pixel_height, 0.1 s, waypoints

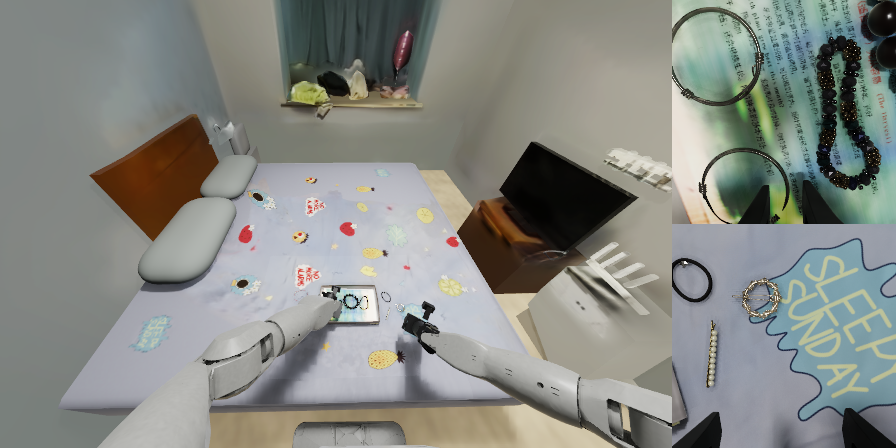R 332 917 330, 6 82 57, 89 21 -40, 59. L -19 1009 415, 5 97 23, 96 2 -29, 16. Base. Camera 1042, 0 70 71, 100 0 0

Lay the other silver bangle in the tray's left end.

R412322125500500501501 L332310035500500500501
